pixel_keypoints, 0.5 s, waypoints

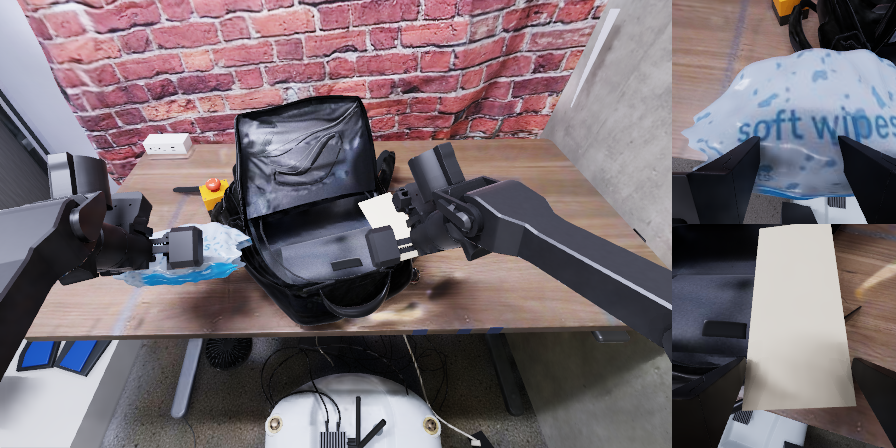R 132 36 579, -15 20 97, 96 -21 19, 78. L -301 57 543, -5 19 98, 99 -9 7, 52. Camera 625, -1 -70 -72

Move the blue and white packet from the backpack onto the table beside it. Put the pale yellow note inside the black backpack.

R532503587491550544531526567 L221533639291543608257545614
